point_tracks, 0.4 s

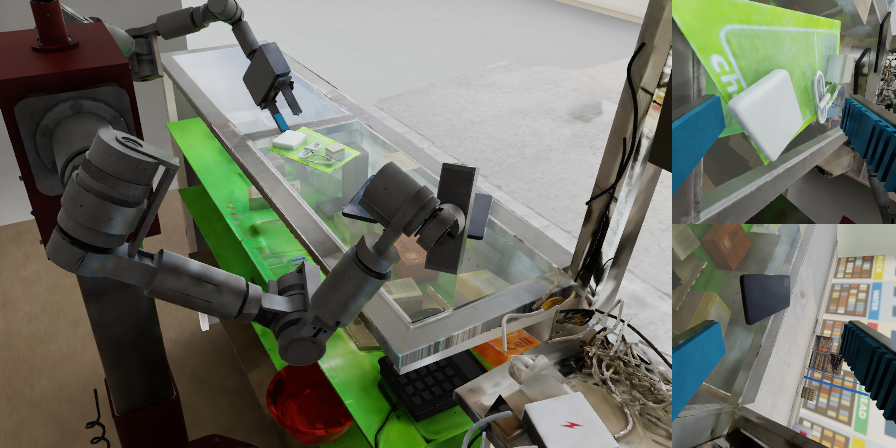R 197 -22 951, 29 -10 95, 15 -98 -14, 73. L -112 -253 1441, 47 87 -13, 42 -35 -84, 74. Camera 841, 0 -85 -53
0: (453.0, 216.3, 0.837)
1: (455.7, 238.7, 0.958)
2: (466.1, 180.9, 0.945)
10: (266.5, 76.0, 1.457)
11: (296.3, 108.0, 1.402)
12: (282.4, 127.7, 1.481)

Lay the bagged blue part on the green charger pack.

0: (453.7, 216.8, 0.836)
1: (456.7, 239.5, 0.956)
2: (467.2, 181.3, 0.943)
10: (256.9, 58.5, 1.465)
11: (286.9, 88.4, 1.408)
12: (273.8, 109.9, 1.486)
